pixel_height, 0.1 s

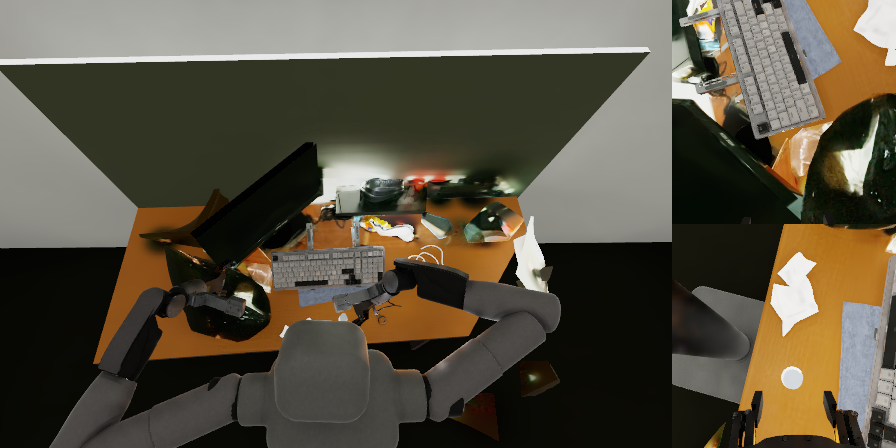R 56 1107 253, -47 87 -14, -27 0 96, 58. L -323 1025 345, 30 80 52, -23 59 -77, 70. Camera 1258, 1 89 46, 100 -1 0

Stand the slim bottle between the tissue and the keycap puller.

R352311167501500500500 L230277233500500500501
